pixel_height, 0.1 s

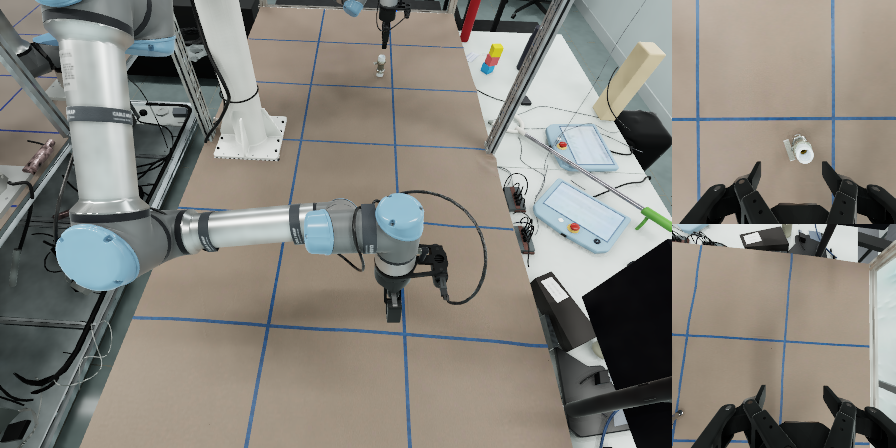R 126 747 309, 7 100 -6, -2 -5 -100, 88. L 232 857 1636, 1 100 1, -8 1 -100, 87. Camera 1004, 0 82 57, 100 0 0

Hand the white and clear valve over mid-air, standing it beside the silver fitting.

L383051133498499500500
